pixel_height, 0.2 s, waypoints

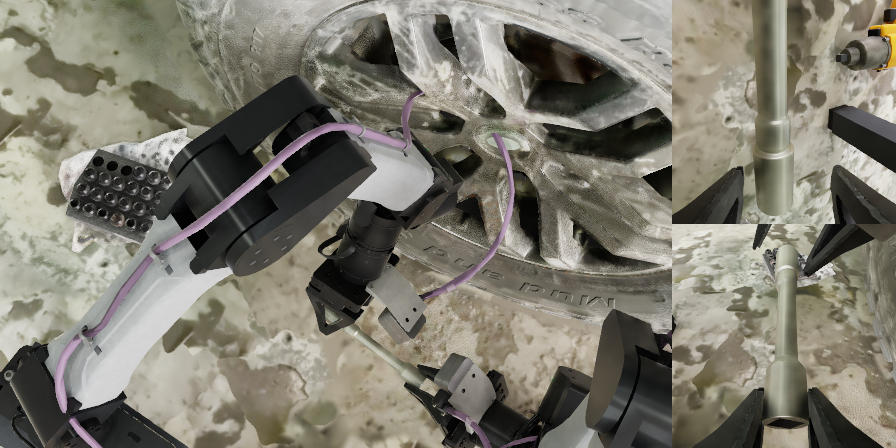R 103 924 149, -75 36 55, 60 0 80, 21. L 1 900 228, -27 87 -41, -50 -49 -71, 44. Camera 1138, 0 93 36, 100 0 0

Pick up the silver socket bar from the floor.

R420380221503498502479 L336308242503498502501
